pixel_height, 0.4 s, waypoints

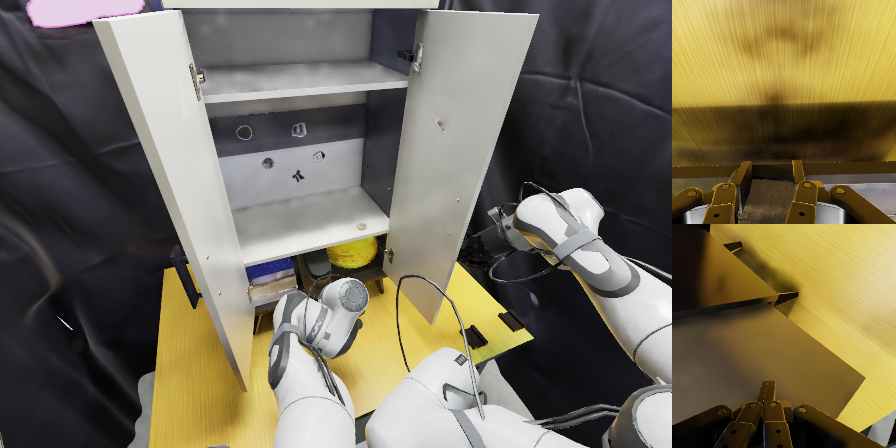R 336 605 629, -61 75 25, 59 64 -49, 0. L -40 783 616, -23 79 56, -93 -2 -36, 38. Camera 940, 0 60 80, 100 0 0

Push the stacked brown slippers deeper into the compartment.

R451260335500500500500 L321292158501501500499
